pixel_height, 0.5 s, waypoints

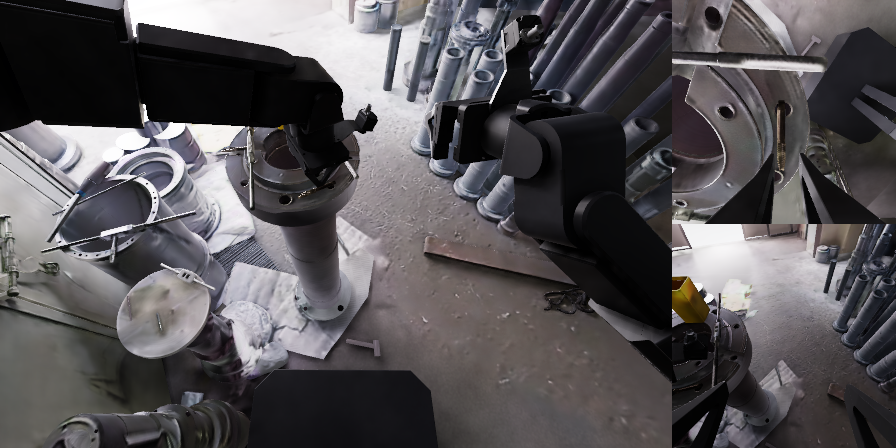R 174 281 335, -16 50 85, 98 0 19, 89. L -32 415 337, -2 100 -1, 48 0 -88, 19. Base. Camera 784, 0 86 50, 100 0 0

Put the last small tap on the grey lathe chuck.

R462117503499500500501 L285174404500516497501 B500500500
